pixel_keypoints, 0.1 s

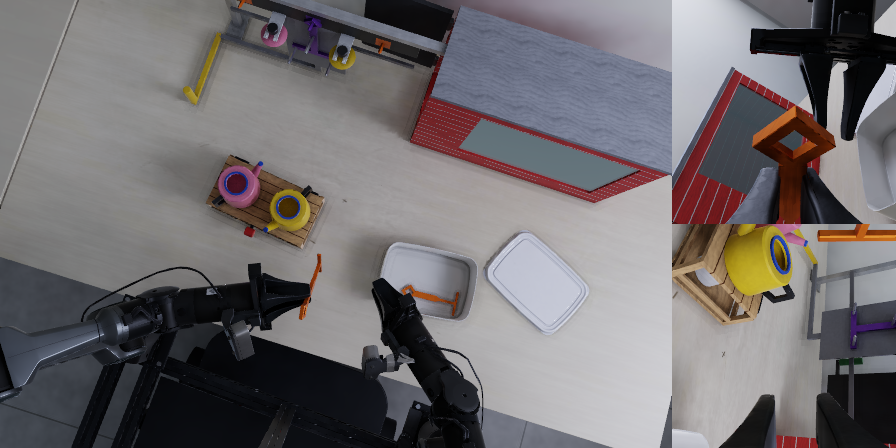R 75 113 1025, -47 -73 50, 2 -57 -82, 20. L -52 113 968, 99 -10 7, 2 64 77, 11. Camera 1232, 0 -12 -99

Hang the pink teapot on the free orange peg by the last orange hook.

R585690517566615538567591540 L366598514437567527435554539
